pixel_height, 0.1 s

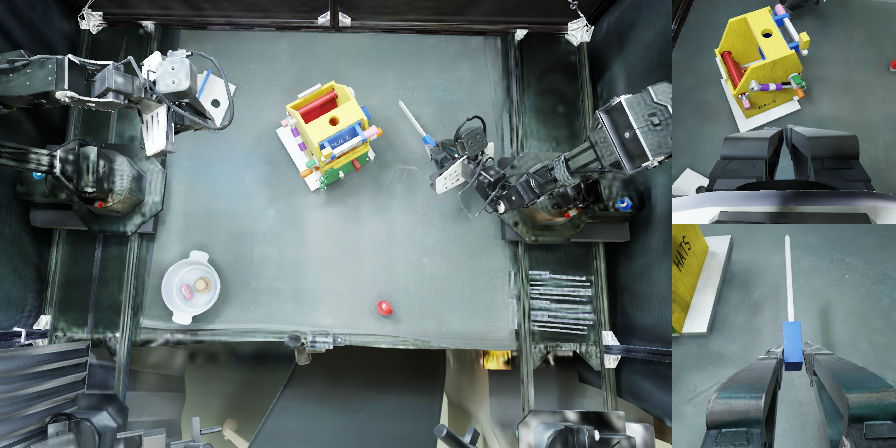R 217 994 367, -54 47 70, 82 9 57, 12. L -202 738 311, 65 76 6, 11 -1 -99, 0. Camera 1064, 1 98 19, 100 -1 0

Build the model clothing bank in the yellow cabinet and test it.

R417136123503484527488 L209122326
